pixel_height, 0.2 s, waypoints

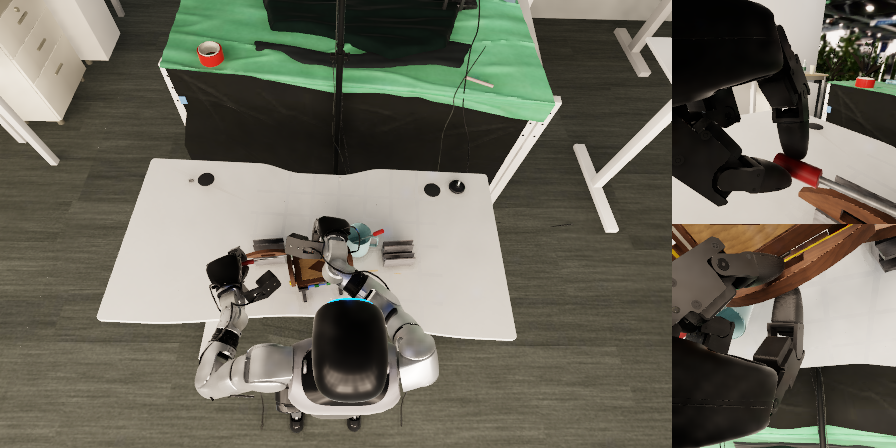R -28 978 491, -26 97 -2, -20 -4 98, 10, tips 5 75 128, 3 92 123, -44 44 62. L -234 1004 444, 3 85 53, 20 51 -83, 11, tips 18 -72 127, 17 -86 129, -33 -36 59. Camera 1129, 2 87 50, 100 -2 0

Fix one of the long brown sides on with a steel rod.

R317244152500500500490i500500500 L249262126500500500489t500500500i500500500
